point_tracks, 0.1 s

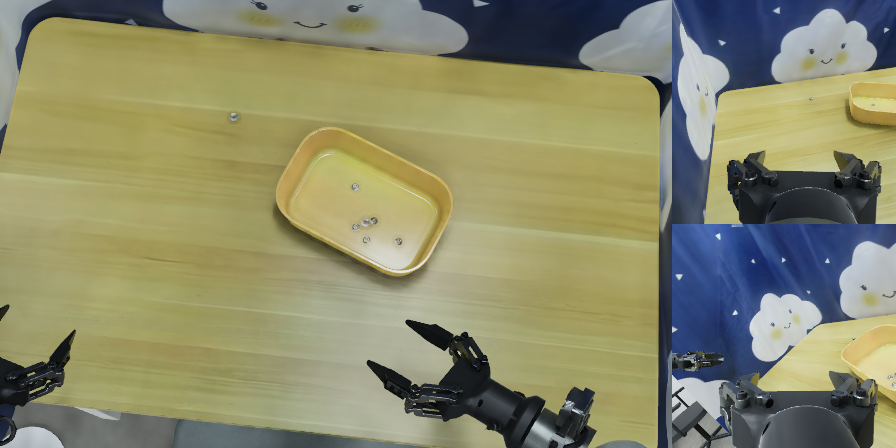R 66 143 1122, -82 -46 35, 56 -46 69, 89. L -358 118 1128, 28 -55 78, 94 33 -10, 89. Camera 1333, 0 -29 -96
0: (477.9, 395.4, 1.080)
1: (366.7, 369.1, 1.084)
2: (413.6, 319.2, 1.160)
10: (-17.8, 390.5, 1.034)
11: (80.7, 337.0, 1.122)
12: (-1.5, 306.2, 1.133)

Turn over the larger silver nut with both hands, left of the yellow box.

0: (434.5, 398.4, 1.094)
1: (330.9, 359.7, 1.075)
2: (371.7, 318.7, 1.164)
